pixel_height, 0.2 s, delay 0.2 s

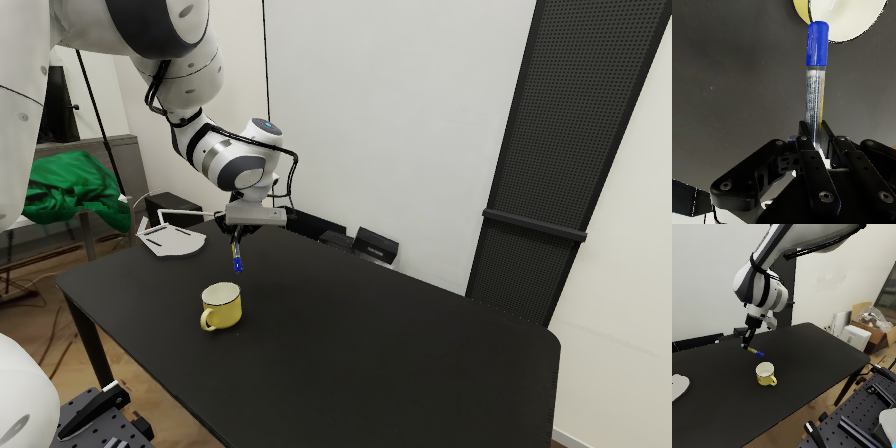R -259 424 790, -35 91 23, -87 -22 -44, 16. Camera 603, 1 43 91, 100 -3 0

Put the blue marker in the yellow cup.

R218235214530470512484
